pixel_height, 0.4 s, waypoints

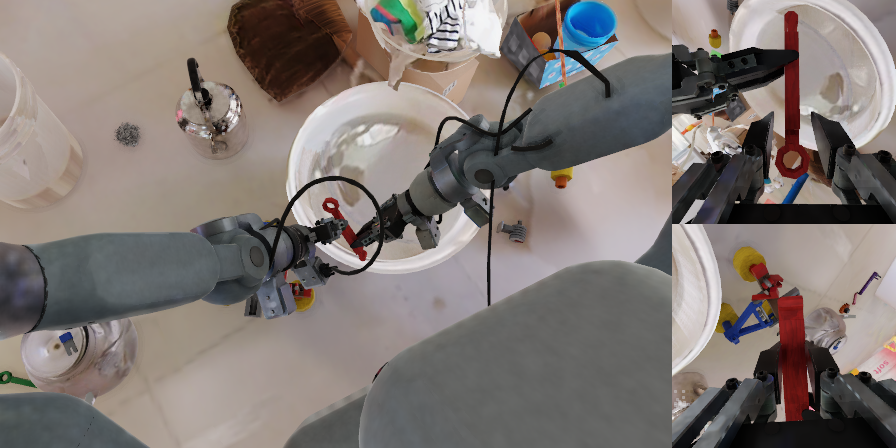R 37 847 245, -65 72 -24, -26 -51 -82, 19. L 2 808 262, 47 76 44, -82 56 -9, 31. Camera 1198, 0 95 31, 100 0 0

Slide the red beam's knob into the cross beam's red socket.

R356241351500500500481 L340224380500500500499
